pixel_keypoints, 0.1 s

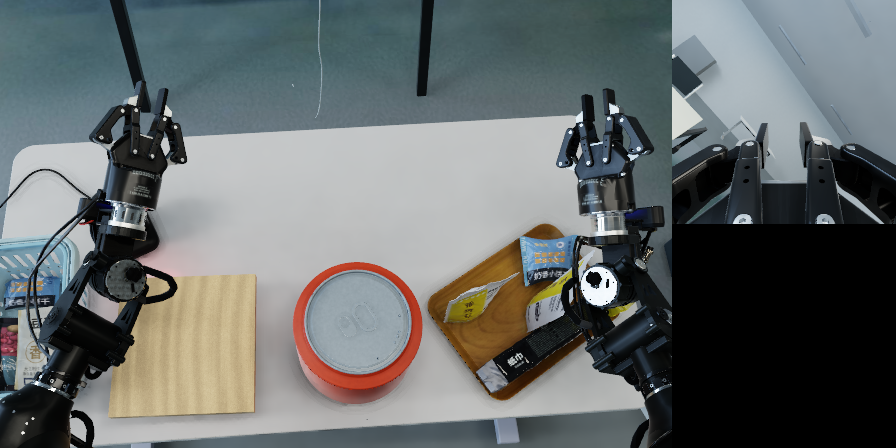R 373 -175 928, -4 -100 8, 60 -9 -79, 31. L -260 -184 921, 17 -98 10, -75 -19 -63, 30. Camera 1068, 0 -39 -92

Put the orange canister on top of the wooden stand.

R763504486738385485751378511 L302495488323370509335379489
